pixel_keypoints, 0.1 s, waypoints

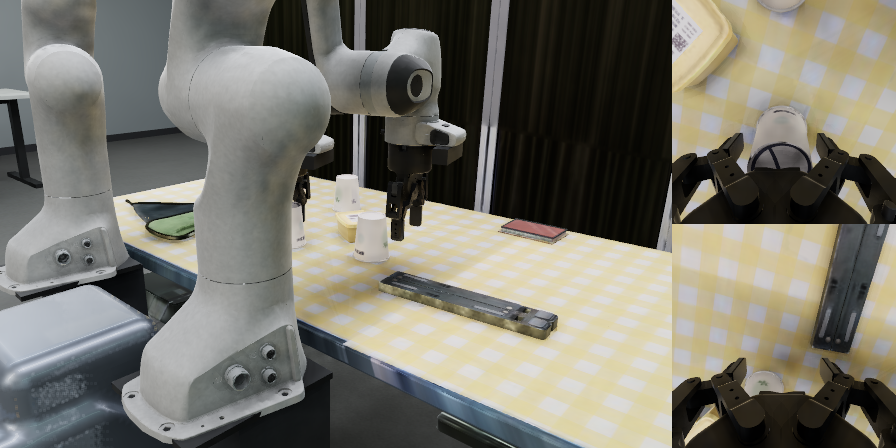R 125 9 995, -1 95 30, -45 27 -85, 85. L -94 3 1141, 0 95 31, -40 28 -87, 85. Camera 392, 0 -95 -31

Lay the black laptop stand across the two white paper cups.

R600422451606514451585540454 L455397489443495492467477488
